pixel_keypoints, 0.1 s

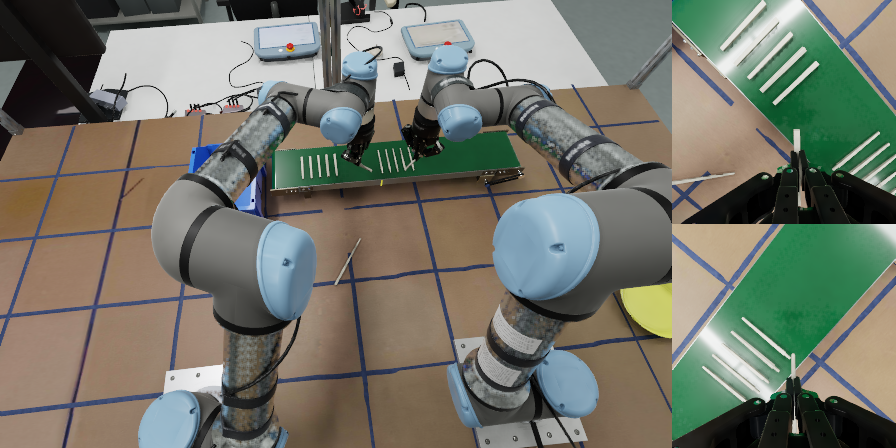R 237 -198 987, 2 47 88, 73 59 -33, 4. L 61 -183 981, 2 46 89, 59 -72 36, 5. Camera 946, -2 -46 -89

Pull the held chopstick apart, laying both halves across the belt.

R591353522579395518583397522 L520362523519403518515407523
